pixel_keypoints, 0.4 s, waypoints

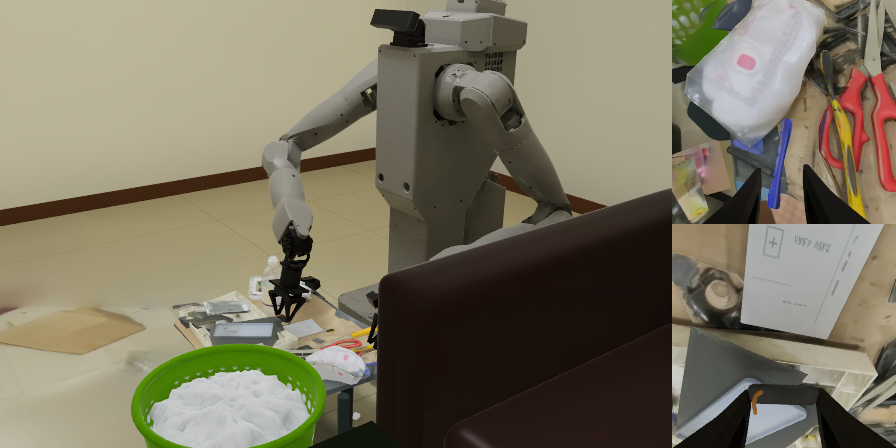R -147 256 1920, -19 95 23, 68 30 -67, 43. L 101 310 1787, -65 76 0, -38 -32 87, 27. Camera 967, 0 -94 -34

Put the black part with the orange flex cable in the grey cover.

R429572492417629485430638492 L568624500535671498541682502
